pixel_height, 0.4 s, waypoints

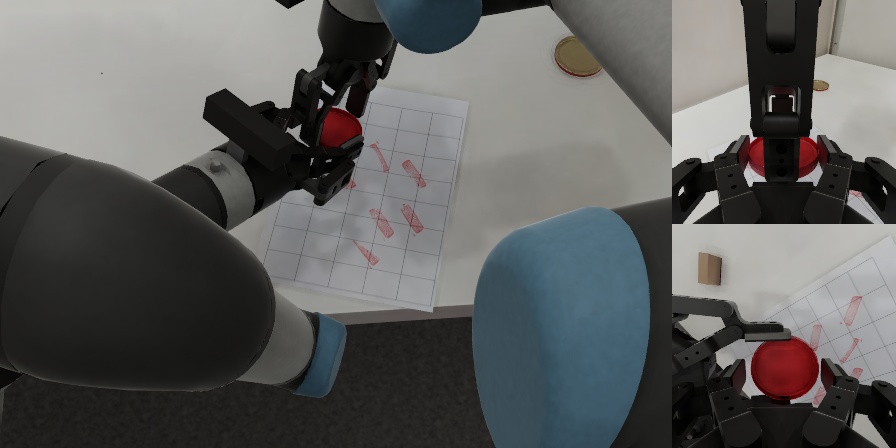R -2 787 571, -19 96 -21, 64 28 72, 67. L -8 793 563, 62 37 69, 75 -1 -67, 59. Camera 919, 0 87 49, 100 0 0

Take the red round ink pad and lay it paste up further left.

R377068200500500500501 L326130126500500500491
